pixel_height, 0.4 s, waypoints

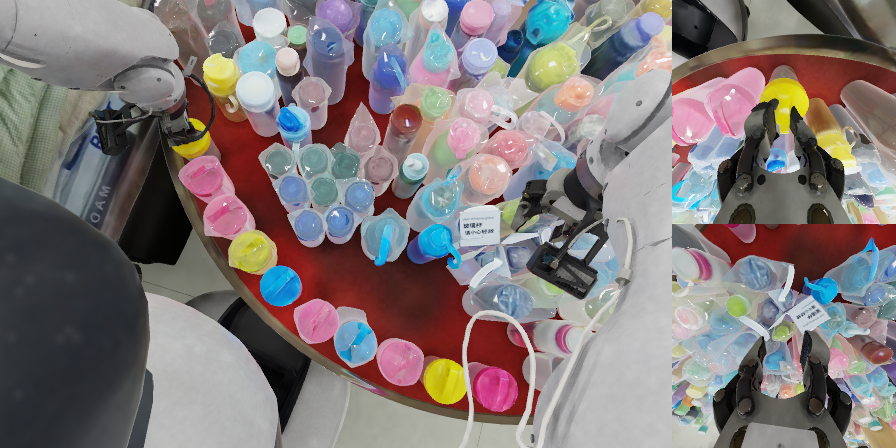R 282 637 106, -13 96 -23, -87 0 49, 50. L -275 794 307, -8 100 -3, -29 1 96, 14. Camera 944, 0 99 17, 100 0 0

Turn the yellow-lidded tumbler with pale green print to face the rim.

R535226307500500500501 L180125180500500499537
